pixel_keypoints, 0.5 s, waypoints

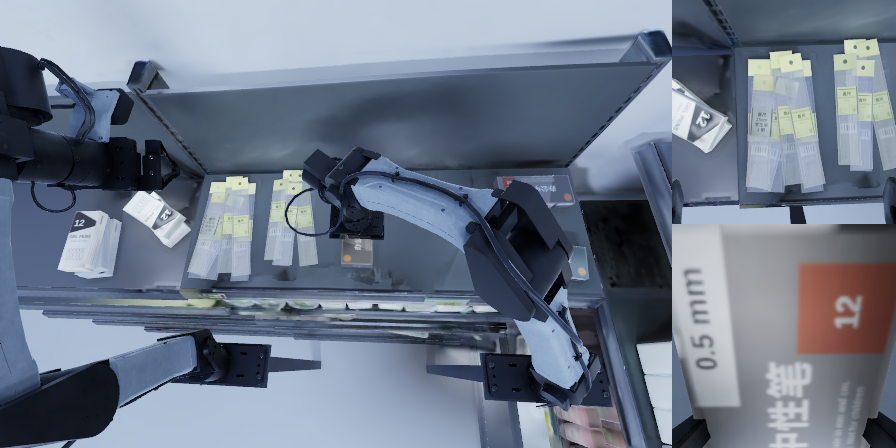R 47 21 718, 9 38 92, 99 2 -11, 60. L -298 -83 511, 13 -7 99, 99 2 -13, 98. Camera 710, -10 -39 -92

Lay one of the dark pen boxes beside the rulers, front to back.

R518484512509518507532518511
